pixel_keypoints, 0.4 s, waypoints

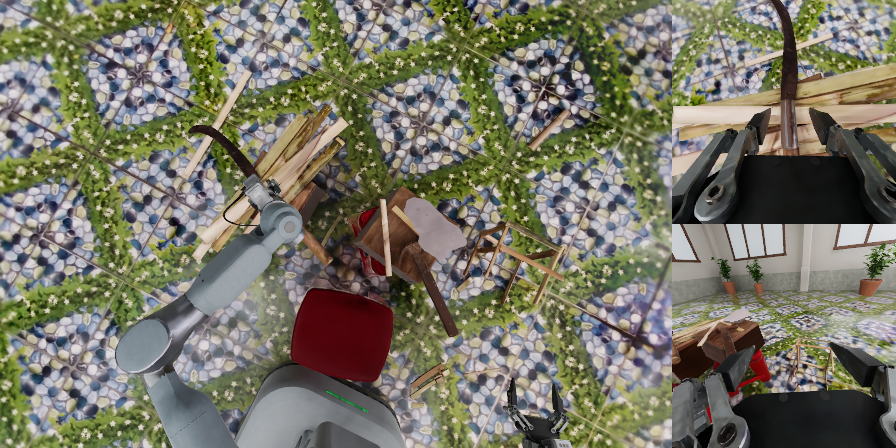R 491 390 757, 14 -93 34, 99 15 0, 101. L -239 -116 957, -38 -38 84, 76 -65 5, 54. Camera 1317, 1 -6 -100

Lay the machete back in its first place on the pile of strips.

L429462506431432505411458504
